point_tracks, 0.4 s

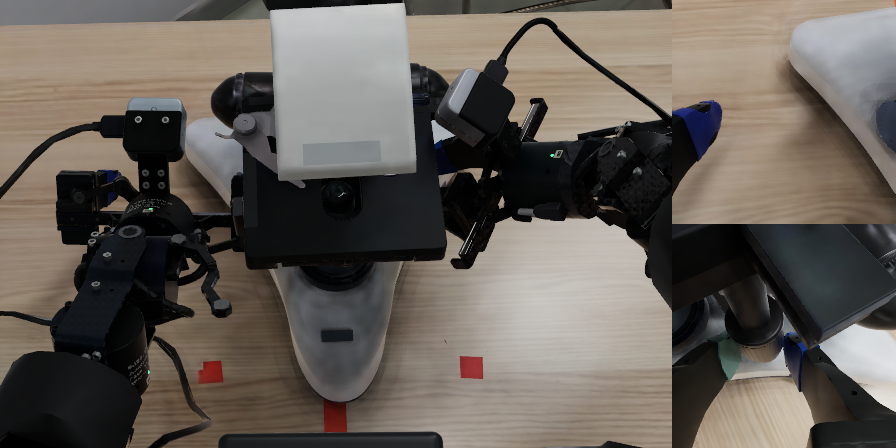R 64 -36 862, -76 -3 65, 44 -76 48, 27. L -136 -35 908, 2 -36 93, 100 3 -1, 99. Camera 818, 0 -52 -85
0: (544.0, 180.0, 0.784)
1: (402.5, 201.7, 0.851)
2: (425.5, 159.2, 0.874)
10: (153.1, 235.0, 0.796)
11: (247.6, 185.0, 0.907)
12: (109.3, 180.9, 0.909)

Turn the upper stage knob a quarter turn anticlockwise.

0: (543.6, 178.8, 0.785)
1: (399.5, 207.1, 0.850)
2: (429.1, 152.6, 0.878)
10: (157.0, 246.7, 0.799)
11: (252.4, 201.6, 0.911)
12: (114.1, 196.6, 0.913)
